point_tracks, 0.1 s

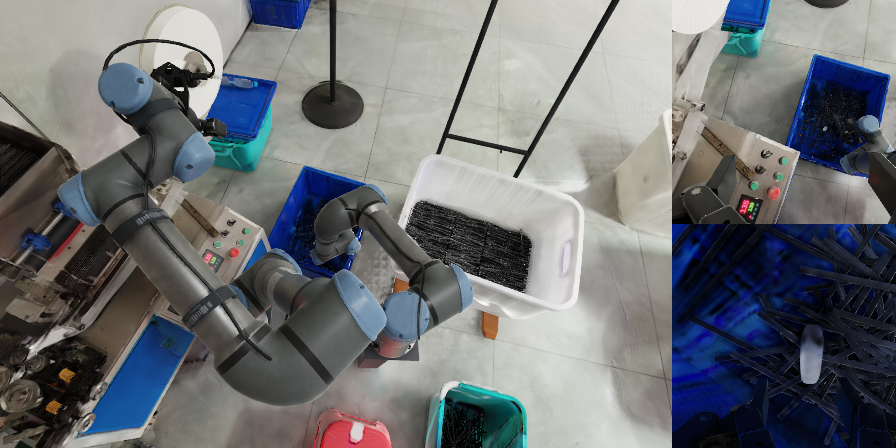R 19 114 1848, 3 44 90, -39 -82 41, 48. L -324 -215 840, 0 -2 100, 100 2 0, 87. Camera 1778, 2 -46 -89
0: (339.1, 236.2, 1.740)
1: (342.1, 250.9, 1.833)
2: (337.0, 240.0, 1.862)
10: (179.3, 121.6, 0.720)
11: (224.0, 135.5, 0.840)
12: (179.6, 134.6, 0.841)

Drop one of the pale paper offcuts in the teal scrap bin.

0: (337.8, 236.8, 1.762)
1: (340.1, 251.6, 1.855)
2: (335.4, 240.7, 1.883)
